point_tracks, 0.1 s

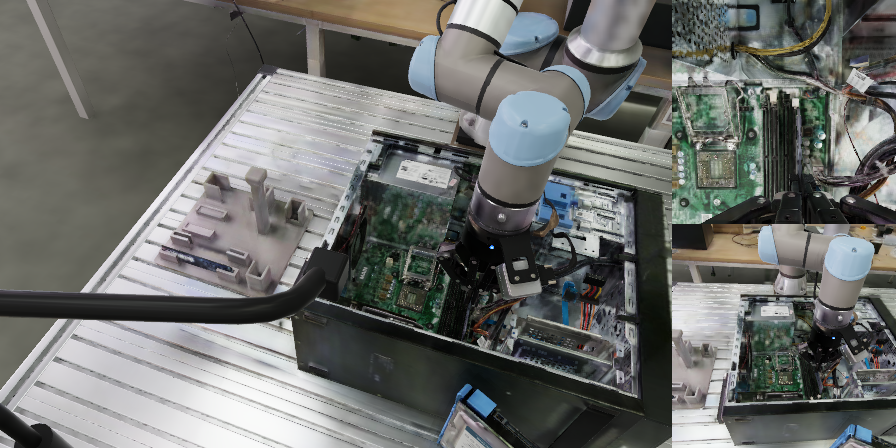R 201 105 766, -2 70 72, 95 25 -21, 3. Camera 721, 0 -65 -76
0: (490.8, 240.2, 0.680)
1: (463.9, 292.7, 0.769)
2: (479.8, 297.1, 0.764)

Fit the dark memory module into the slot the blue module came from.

0: (490.4, 241.0, 0.682)
1: (464.8, 293.9, 0.770)
2: (478.4, 297.6, 0.766)
